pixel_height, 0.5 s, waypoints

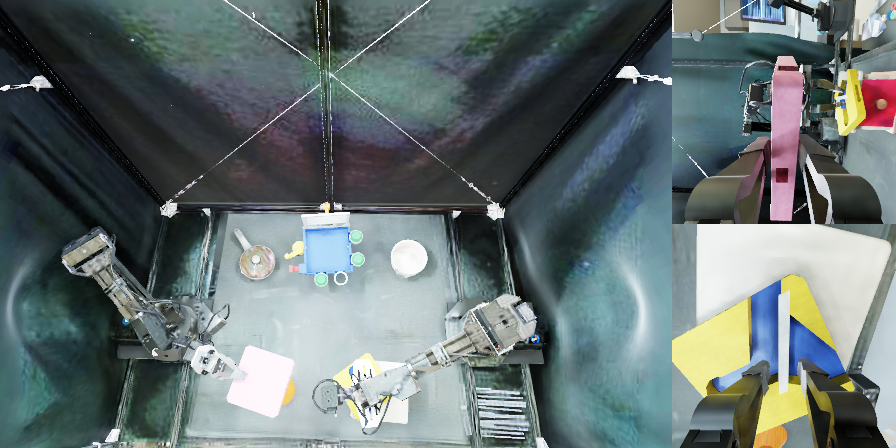R 72 1106 8, -1 100 -1, 10 0 -99, 22. L -226 965 42, 96 -2 -28, 1 100 -3, 18. Camera 1241, -1 91 41, 100 1 0

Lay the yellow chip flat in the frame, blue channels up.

R367393131501500499499 L245379270504500501486
